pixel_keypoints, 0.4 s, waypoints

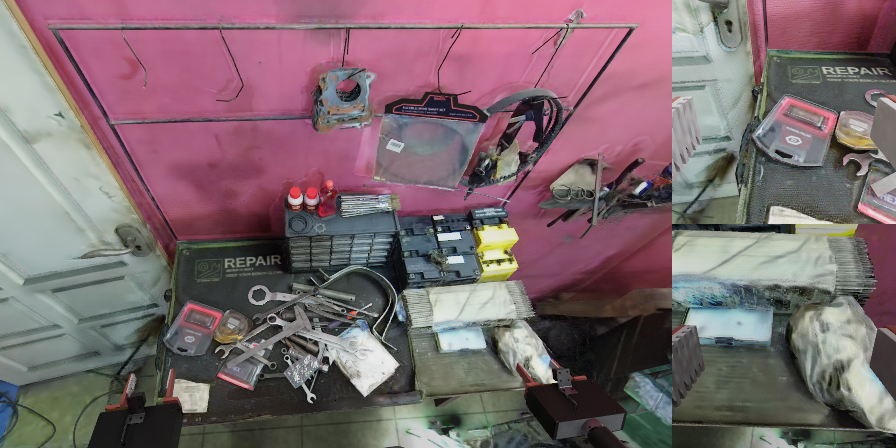R 445 318 858, -12 -32 94, 99 -8 10, 70. L -373 315 788, -14 -59 80, 99 -8 11, 70. Base. Camera 1045, 6 -56 -83

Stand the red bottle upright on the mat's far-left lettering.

R738777500 B520498498
